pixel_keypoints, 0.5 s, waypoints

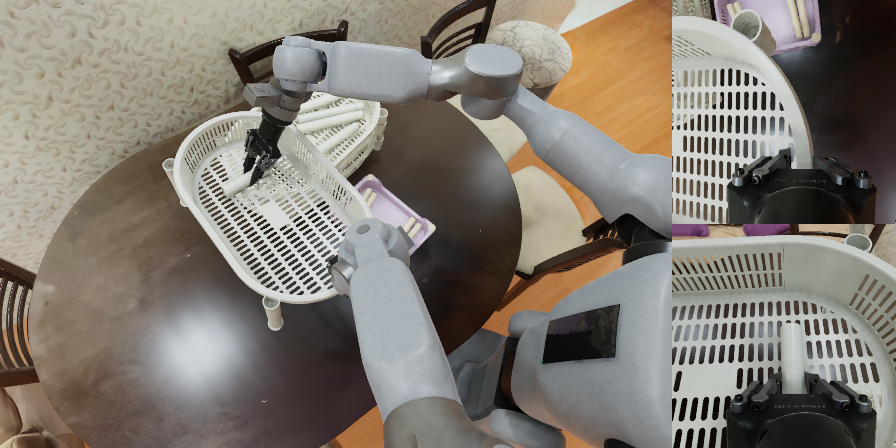R -203 -105 952, -45 67 58, -59 -72 37, 26. L 6 123 837, -16 25 96, 59 80 -11, 12. Camera 1107, 0 -43 -90

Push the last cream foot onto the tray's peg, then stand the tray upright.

R432370499415435505411427494 L514579500506595501500584499
